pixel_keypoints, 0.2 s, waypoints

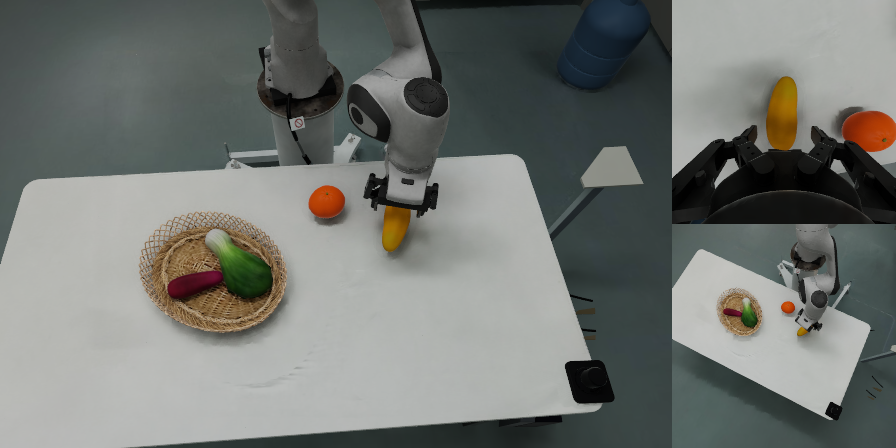R 130 -32 950, -1 49 87, -98 -16 8, 85. Camera 887, 1 -47 -88

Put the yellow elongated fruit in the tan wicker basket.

R568446535584497531537485532
